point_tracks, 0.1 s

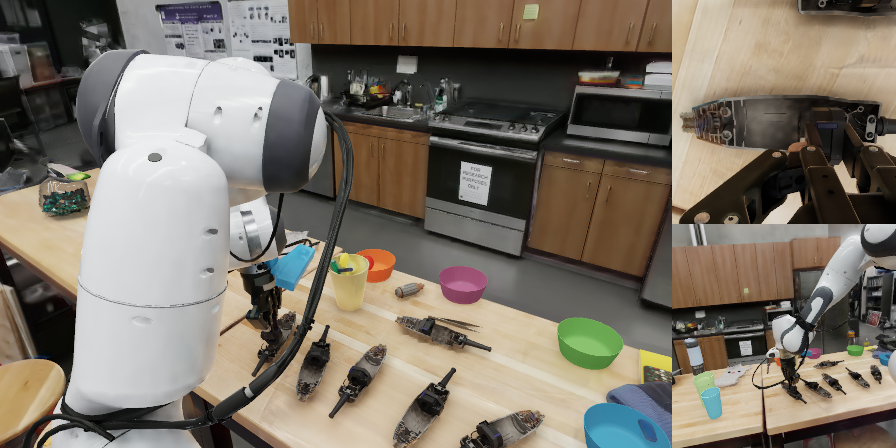R -139 230 972, 12 90 41, -26 43 -86, 20. Camera 676, -4 -90 -43
0: (261.2, 282.9, 0.923)
1: (275.4, 324.3, 0.990)
2: (268.2, 336.1, 0.955)

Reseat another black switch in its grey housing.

0: (261.8, 286.6, 0.928)
1: (274.3, 330.4, 0.986)
2: (270.6, 336.2, 0.968)
